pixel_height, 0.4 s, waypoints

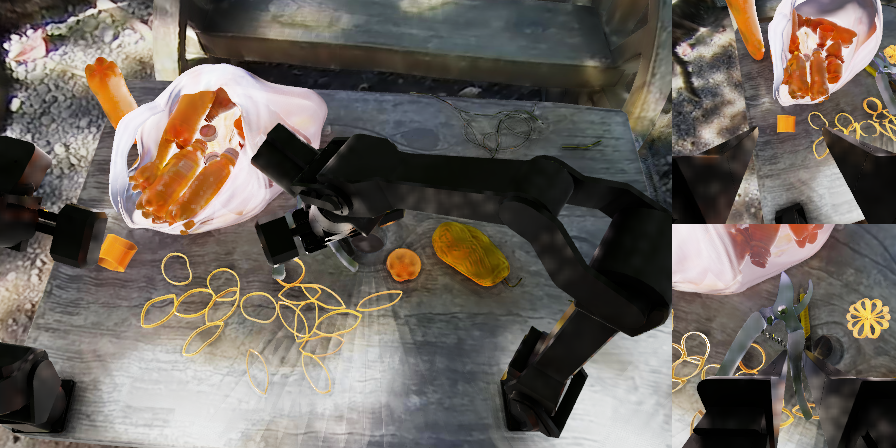R -15 654 364, -11 94 32, 93 -2 38, 14. L -331 559 325, 16 85 50, 96 -1 -29, 73. Camera 718, 0 87 50, 100 0 0

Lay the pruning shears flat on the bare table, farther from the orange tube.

R398171069499503501493 L064220160500500500499
